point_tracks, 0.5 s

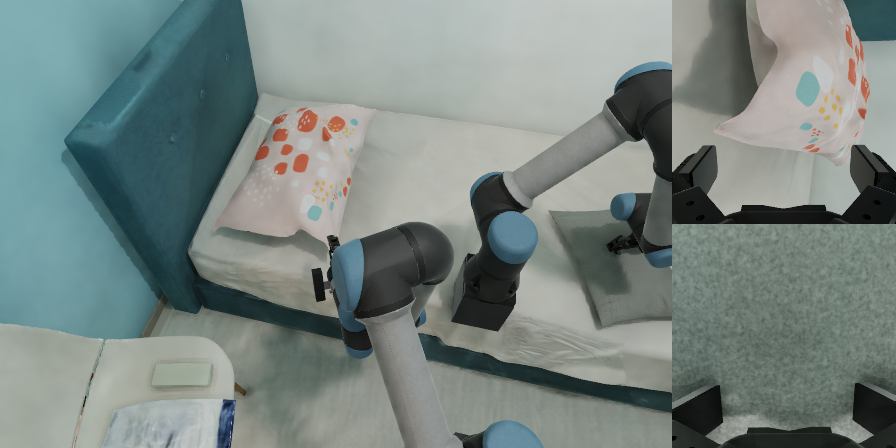R 932 98 1440, 0 60 80, 100 -7 4, 85. L -11 78 1304, -20 -49 85, -9 -85 -51, 85. Camera 1679, 0 -61 -80
0: (647.1, 232.4, 1.344)
1: (610.8, 255.6, 1.438)
2: (642.5, 253.4, 1.442)
10: (341.0, 275.0, 1.203)
11: (330.6, 235.6, 1.277)
12: (333.8, 265.4, 1.331)

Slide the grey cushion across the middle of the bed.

0: (631.6, 224.4, 1.365)
1: (596.5, 247.4, 1.459)
2: (628.1, 246.0, 1.463)
10: (341.0, 275.1, 1.203)
11: (330.6, 235.7, 1.277)
12: (333.9, 265.4, 1.332)
